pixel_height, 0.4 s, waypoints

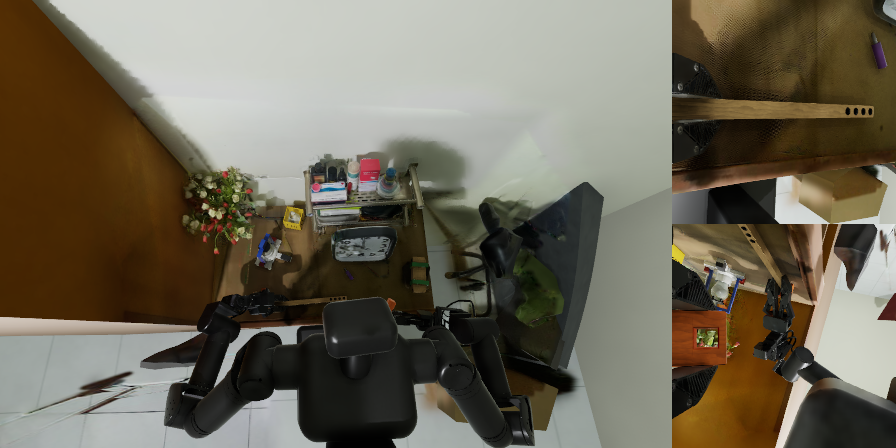R 169 1133 53, -99 6 12, -9 -96 -26, 48. L -212 1325 111, 61 79 5, 9 0 -100, 18. Camera 1344, 0 94 33, 100 0 0

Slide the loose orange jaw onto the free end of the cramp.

R385316211500500500455 L285301072502504500482
